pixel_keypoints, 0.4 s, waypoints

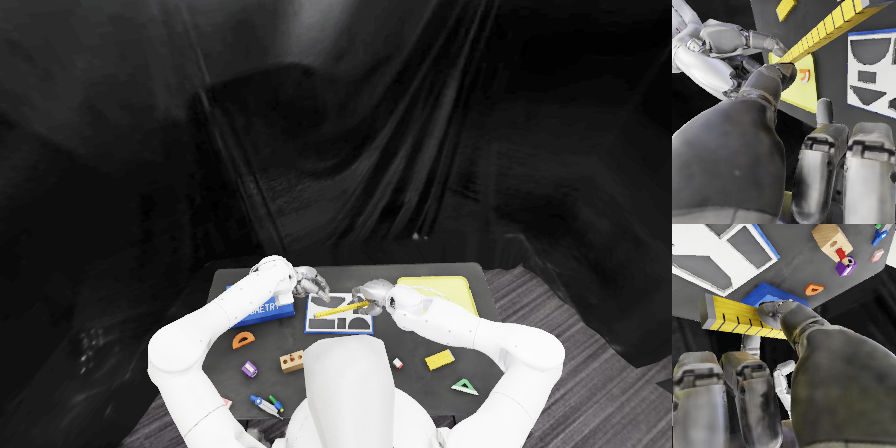R 73 279 1108, -40 60 69, 23 80 -56, 8, tips -39 -88 193, -40 -103 194, -22 -77 99, -3 -78 93, 16 -85 82. L -33 241 1081, 63 74 23, -11 -20 97, 34, tips -50 70 198, -50 113 197, -28 75 100, -8 77 94, 9 86 86. Camera 1231, -3 -66 -75

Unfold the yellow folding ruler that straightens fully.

R533618474517618492520626504t500501500i500501500 L469587532497615517498621507t500500500i500500500r500500500
